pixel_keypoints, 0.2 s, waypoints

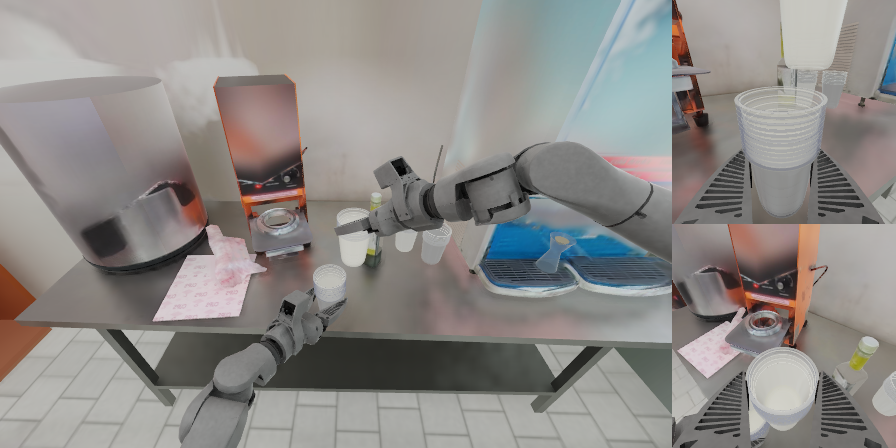R 47 -3 654, -48 14 86, 79 -36 50, 93. L -16 201 757, 48 -24 85, 87 29 -41, 81. Base. Camera 679, -1 -81 -59

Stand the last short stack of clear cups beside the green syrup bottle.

R555486512507509514538487506 L470641500509617502480598498 B500500500
